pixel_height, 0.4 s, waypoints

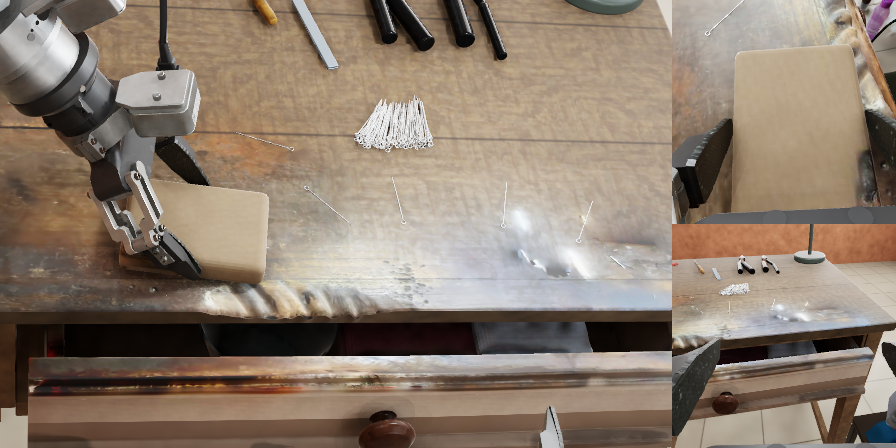R 309 713 498, 5 24 97, 100 -1 -4, 100. L 35 821 709, 62 79 -1, -1 0 -100, 83. Camera 831, 13 74 66, 99 -17 0

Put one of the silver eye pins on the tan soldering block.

L199227015500500500518
